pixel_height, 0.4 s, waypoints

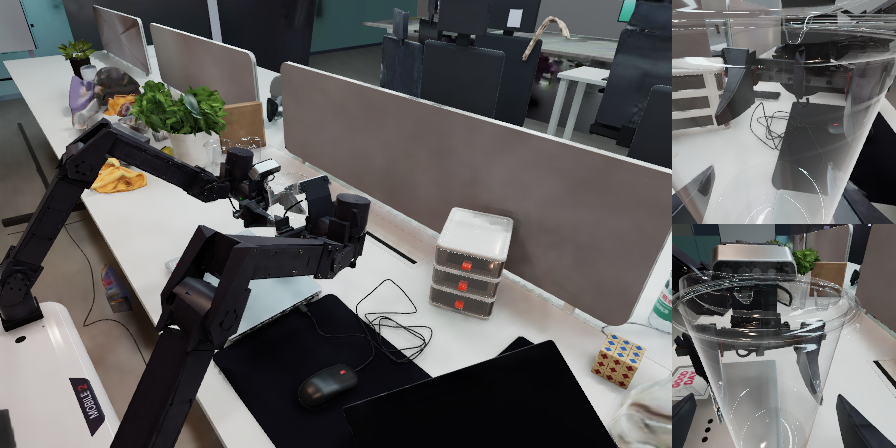R -84 448 775, -57 8 82, 82 2 57, 86. L -106 475 807, 76 8 -65, -65 -3 -76, 75. Camera 641, 0 52 85, 100 0 0

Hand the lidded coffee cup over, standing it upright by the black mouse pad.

R289206195500501500500 L288216167500500499493
